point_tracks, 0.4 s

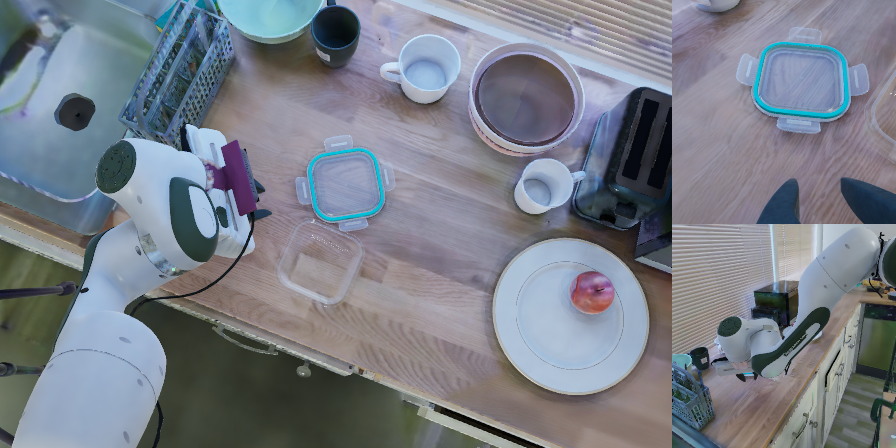R -126 -38 1130, 42 9 90, 29 93 -23, 37. Camera 1148, 0 -22 -97
0: (218.7, 191.6, 1.021)
1: (255.9, 185.7, 1.136)
2: (264.8, 217.2, 1.123)

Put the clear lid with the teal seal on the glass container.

0: (222.5, 178.7, 1.040)
1: (265.3, 175.4, 1.149)
2: (270.1, 206.8, 1.137)
